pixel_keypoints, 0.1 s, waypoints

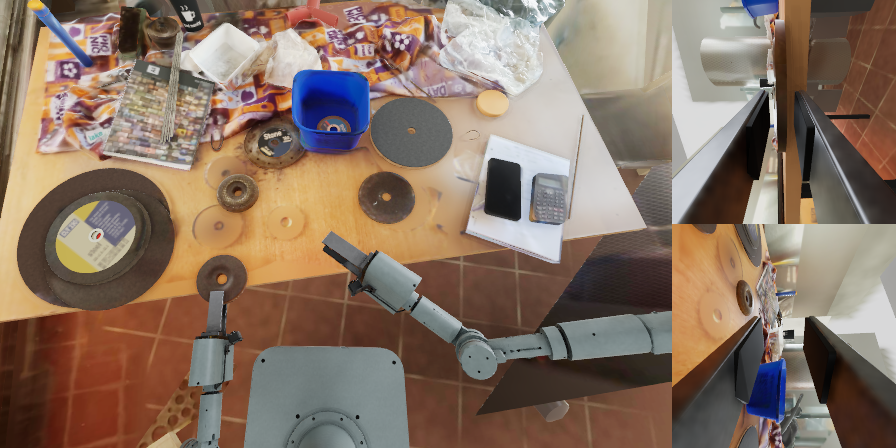R -8 40 632, -79 -55 26, 1 -43 -90, 32. L -268 170 731, -6 -93 37, -2 38 93, 19. Base. Head 0 70. Camera 754, 2 -34 -94

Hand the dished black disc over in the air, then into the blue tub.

R546584500496537496496524504 L380694496385610484382608508 E500499
